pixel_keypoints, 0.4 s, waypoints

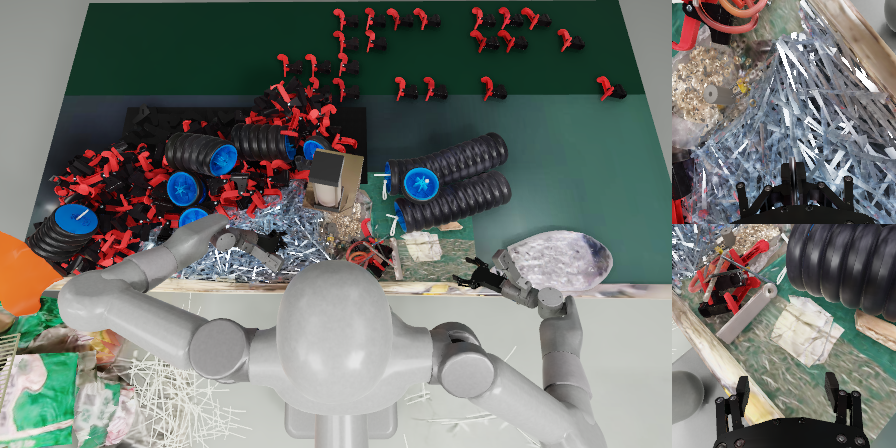R 403 143 1155, -67 -29 68, 65 -67 35, 71. L -177 70 1218, 58 15 80, -45 88 16, 5. Camera 1281, -1 -30 -95

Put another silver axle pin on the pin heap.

R663590500619583500634553500 L422529521448538518450533520
